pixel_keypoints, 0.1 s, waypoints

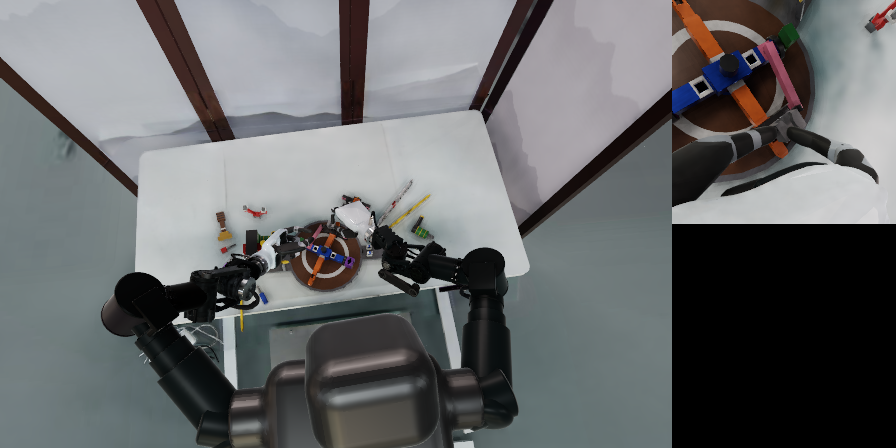R -6 1 1227, -53 32 78, -49 -87 2, 7, tips -28 136 181, -33 162 188, -34 130 137, -57 133 135, -75 133 133. L -66 29 1088, 94 -33 4, -24 -57 78, 25, tips 47 129 181, 54 170 189, 48 129 136, 70 130 131, 89 132 128. Camera 1244, -2 -36 -93

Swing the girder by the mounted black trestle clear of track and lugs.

R518481503497508502494500502t500500500i500500500 L431540501473508504477526498t500501499i500498500r500500500
